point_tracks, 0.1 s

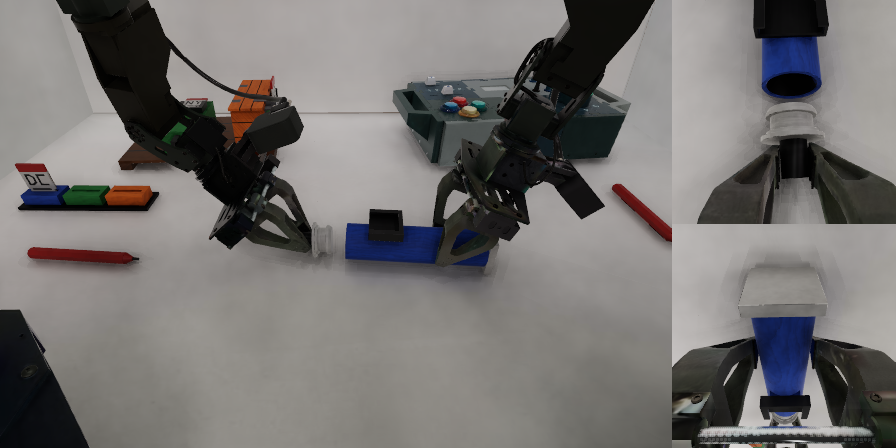R 125 24 468, -34 74 58, -11 58 -81, 44. L -43 17 482, 70 60 38, -9 60 -80, 17. Camera 324, -1 -80 -60
0: (500.3, 159.7, 0.398)
1: (439.1, 228.5, 0.493)
2: (444.9, 262.1, 0.442)
10: (221.0, 174.4, 0.437)
11: (298.6, 247.9, 0.467)
12: (303.3, 229.0, 0.497)

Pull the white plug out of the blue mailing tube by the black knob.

0: (500.3, 159.8, 0.398)
1: (439.5, 231.2, 0.489)
2: (444.3, 258.9, 0.446)
10: (220.9, 172.9, 0.433)
11: (299.2, 244.9, 0.468)
12: (302.7, 231.2, 0.489)
